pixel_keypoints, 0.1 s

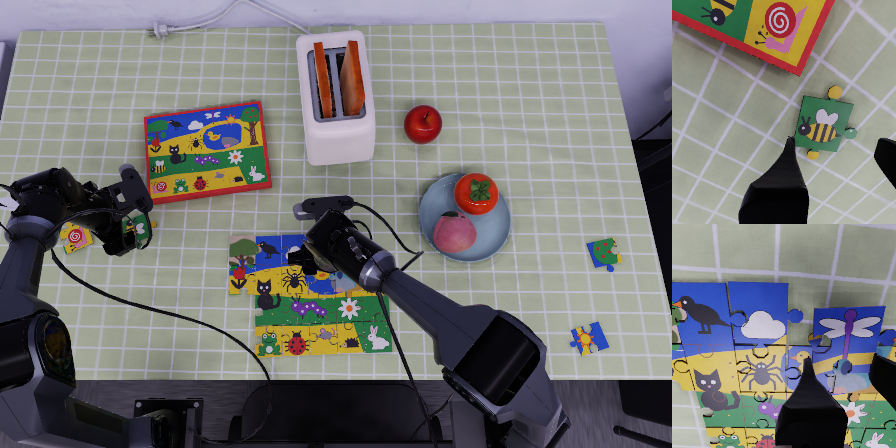R -10 71 820, -1 25 97, 100 -8 3, 49. L -400 7 832, 1 24 97, 52 82 -21, 68. Camera 848, 0 -25 -97

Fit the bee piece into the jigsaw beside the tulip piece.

R484525514470546513502544511 L247479507289538505276472508
